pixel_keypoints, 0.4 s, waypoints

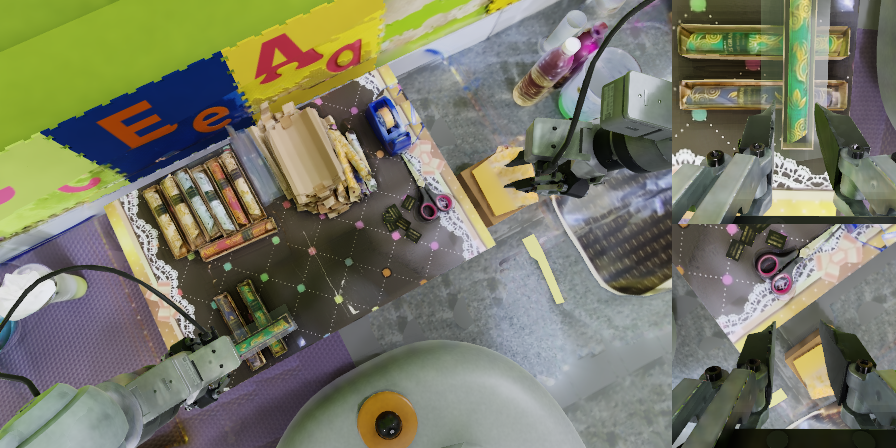R 243 -68 599, -33 9 94, 14 -98 15, 28. L -159 195 670, 27 0 96, 50 85 -14, 24. Camera 753, 0 -16 -99

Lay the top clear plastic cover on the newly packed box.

R748395498672453499675399499 L355728520406706517395673516
